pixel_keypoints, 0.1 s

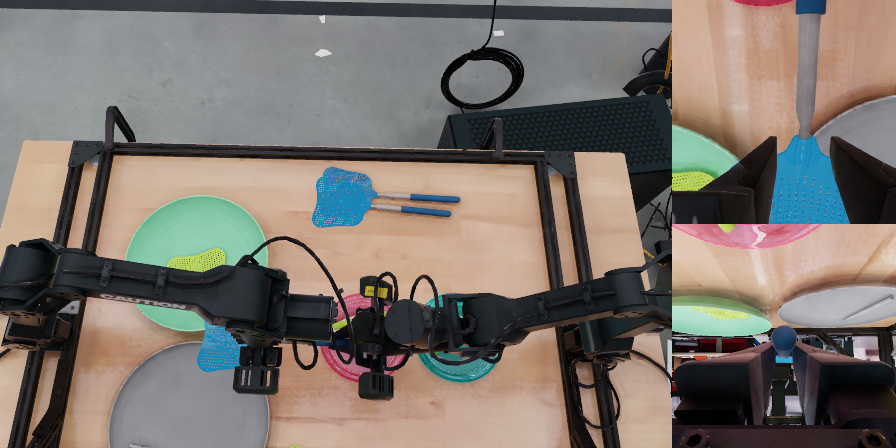R 1 184 898, -82 20 53, -3 92 -38, 12. L -109 178 893, 0 37 93, -4 93 -37, 29. Camera 1021, 1 -37 -93

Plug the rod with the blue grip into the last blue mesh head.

R573665499504666496505685501 L418646499430692500432650498
